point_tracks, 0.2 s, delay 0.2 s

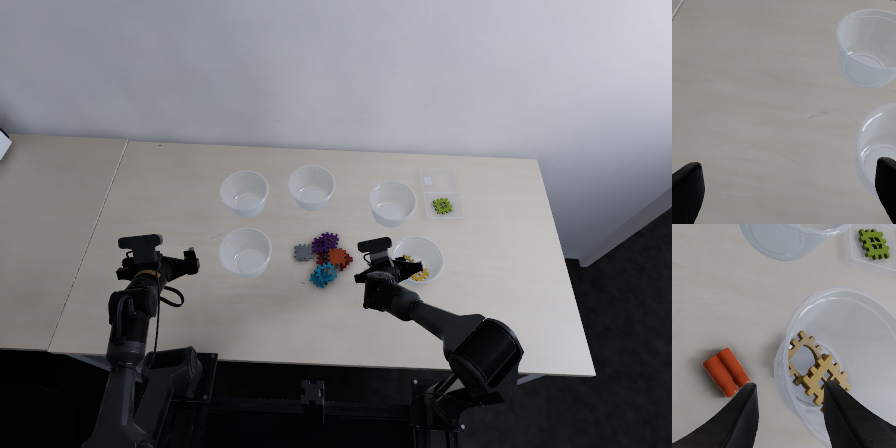R 142 105 1016, 26 -13 96, 94 -22 -28, 36. L -384 72 908, -13 -32 94, 99 -11 9, 99. Camera 1052, 2 -50 -87
0: (385.2, 277.3, 0.901)
1: (381.0, 267.3, 1.024)
2: (402.5, 263.1, 1.008)
10: (151.4, 279.1, 0.795)
11: (194.4, 252.4, 0.914)
12: (140.8, 258.5, 0.902)

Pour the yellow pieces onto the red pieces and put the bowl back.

0: (387.6, 271.2, 0.953)
1: (383.3, 262.4, 1.076)
2: (403.9, 258.4, 1.061)
10: (151.5, 279.1, 0.795)
11: (194.6, 252.4, 0.914)
12: (140.6, 258.6, 0.902)
